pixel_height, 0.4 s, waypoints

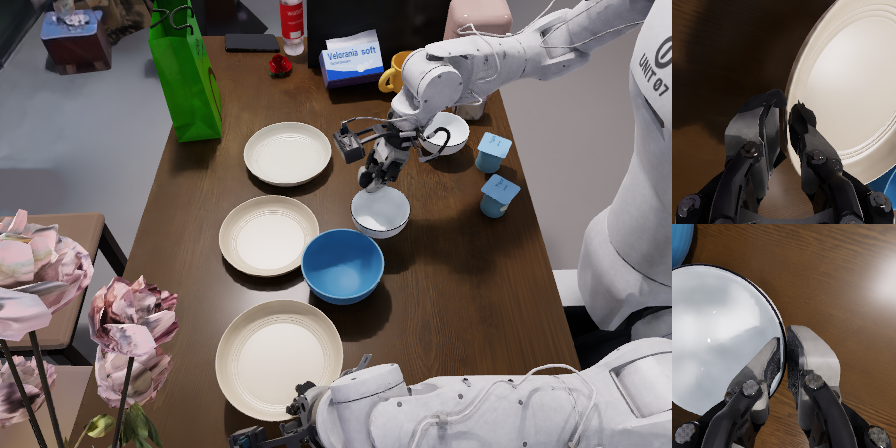R 67 743 663, -40 88 -26, -32 13 94, 4. L -57 739 220, -41 87 28, -30 -42 86, 3. Camera 819, 0 79 61, 100 0 0

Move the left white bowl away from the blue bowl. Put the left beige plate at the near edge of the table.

R369180100500500501496 L293407124499500501497
